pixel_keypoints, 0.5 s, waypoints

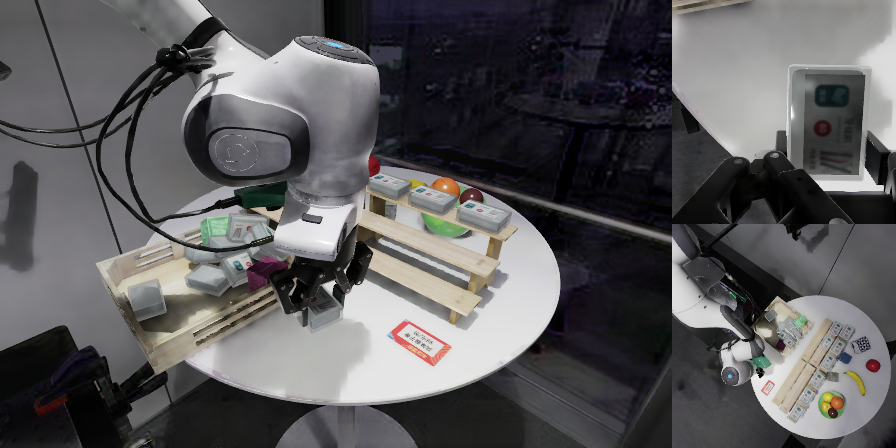R -22 121 534, -7 79 60, 86 -27 44, 52. Camera 453, -1 -87 -49

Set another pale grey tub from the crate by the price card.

R512598550496688561515675526
